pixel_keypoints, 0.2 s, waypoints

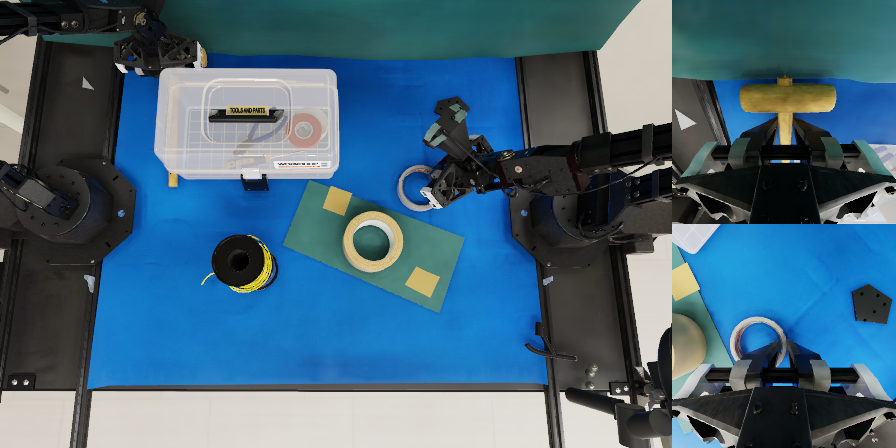R 198 -104 822, -36 -10 93, 67 -72 18, 10. L -335 -305 839, -4 13 99, 100 -5 5, 21. Camera 793, 4 -20 -98

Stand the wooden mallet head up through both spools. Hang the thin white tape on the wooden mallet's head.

R636421500594429501600419499 L314229495343278495333279496
